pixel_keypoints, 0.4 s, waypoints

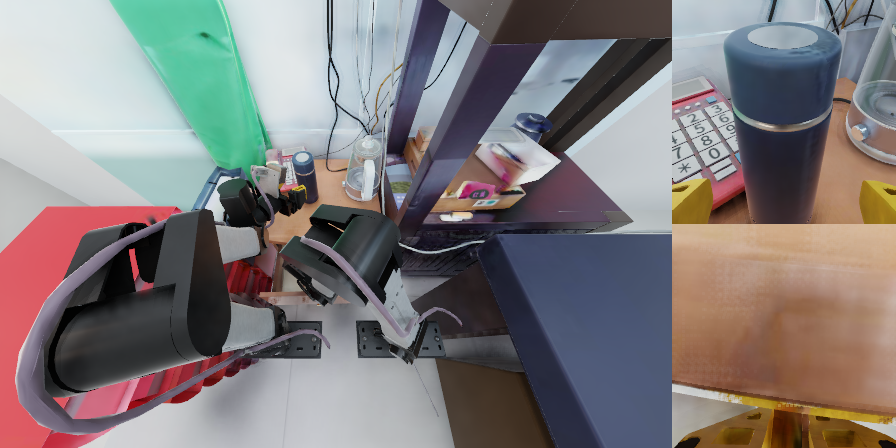R -66 102 664, -9 -31 95, 99 -13 5, 11. L -131 -114 551, 44 -65 62, 90 36 -25, 63. Camera 914, -1 -52 -85

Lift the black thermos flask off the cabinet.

R481571500474545499489541501 L430475510474449501441431514
